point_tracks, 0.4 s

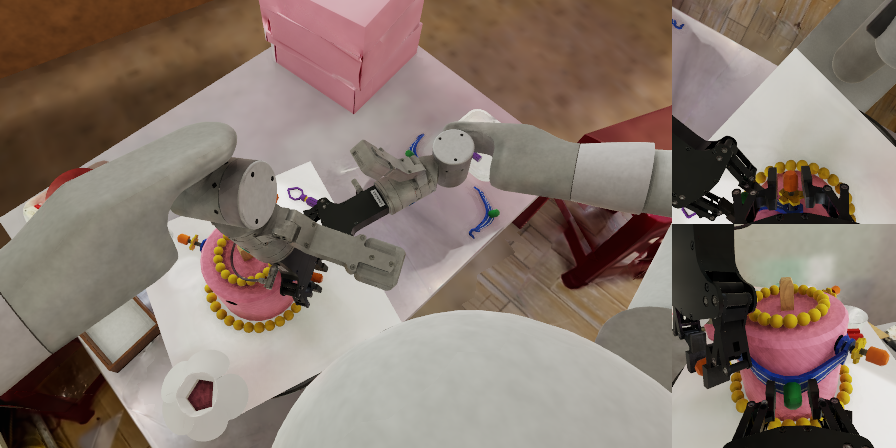R -48 27 680, -87 48 -4, -46 -80 38, 30. L -28 71 618, 30 39 87, -28 91 -32, 22. Camera 897, 0 -42 -91
0: (373.5, 203.5, 0.685)
1: (311.4, 255.8, 0.671)
2: (296.9, 228.6, 0.690)
10: (280.2, 244.9, 0.513)
11: (311.1, 290.8, 0.611)
12: (320.2, 261.4, 0.625)

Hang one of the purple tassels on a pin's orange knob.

0: (378.1, 201.0, 0.685)
1: (316.8, 254.6, 0.670)
2: (300.9, 225.2, 0.691)
10: (277.6, 243.7, 0.507)
11: (308.9, 291.6, 0.604)
12: (318.8, 260.2, 0.618)
